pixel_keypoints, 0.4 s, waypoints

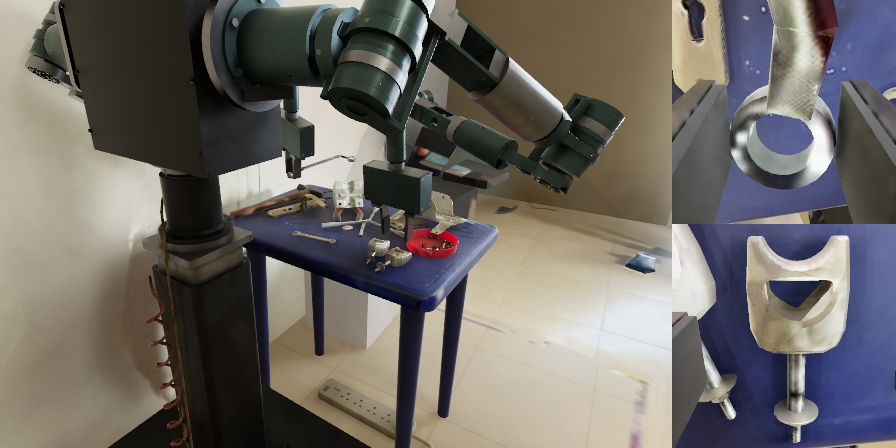R 141 17 996, 8 88 46, 73 26 -63, 56. L -117 -145 1189, -2 83 56, 58 47 -67, 29. Camera 488, 0 -92 -39

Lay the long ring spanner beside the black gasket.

R560439500548505498573517502 L476347616483405614482401600
